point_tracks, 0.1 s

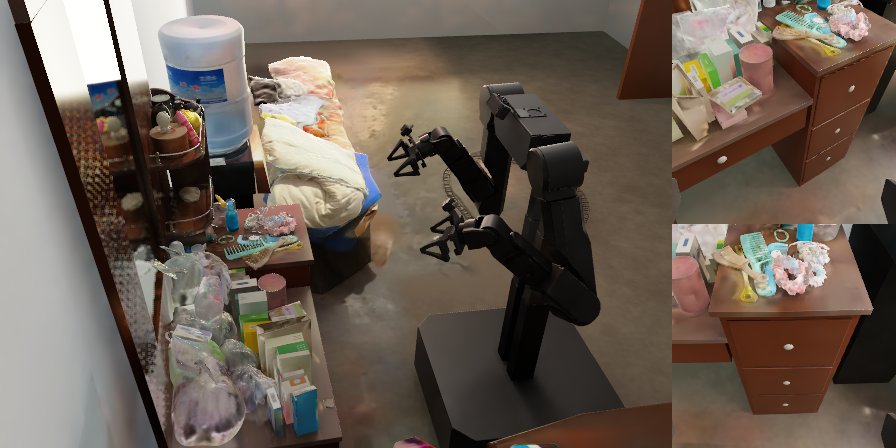R 185 -185 2077, -86 48 19, -13 -56 82, 99. L 249 41 1738, -84 15 52, 38 -52 76, 99. Base. Camera 1254, 0 -83 -56
0: (427.6, 146.8, 2.055)
1: (398.2, 175.0, 2.029)
2: (390.5, 156.7, 2.126)
10: (472.6, 232.9, 1.675)
11: (435.8, 227.6, 1.783)
12: (423.6, 251.9, 1.692)
base: (0.000, 0.000, 0.000)

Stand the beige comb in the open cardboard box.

0: (427.6, 146.7, 2.055)
1: (398.2, 175.0, 2.029)
2: (390.5, 156.8, 2.126)
10: (472.6, 232.9, 1.675)
11: (435.7, 227.6, 1.783)
12: (423.6, 251.9, 1.692)
base: (0.010, 0.000, 0.005)
